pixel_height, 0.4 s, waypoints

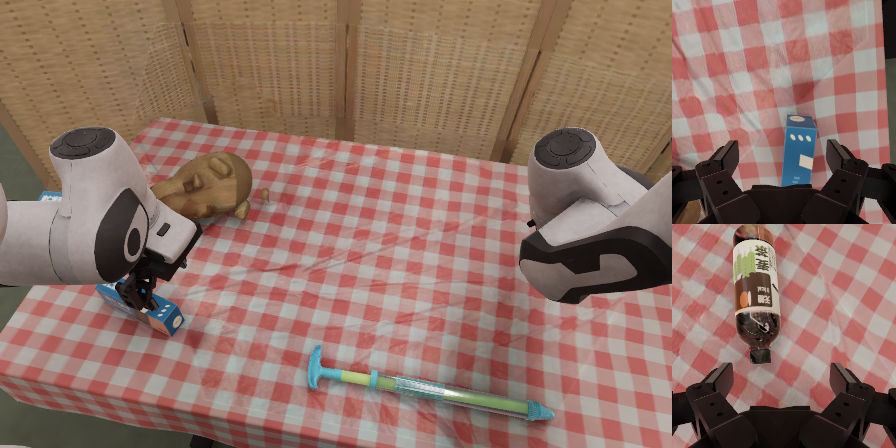R 406 690 489, 38 91 16, 31 4 -95, 85. L -283 683 420, 0 100 4, -36 4 -93, 78. Camera 811, 0 78 63, 100 0 0

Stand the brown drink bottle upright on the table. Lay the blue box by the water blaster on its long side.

R580228107499488487501 L123281109495509501501
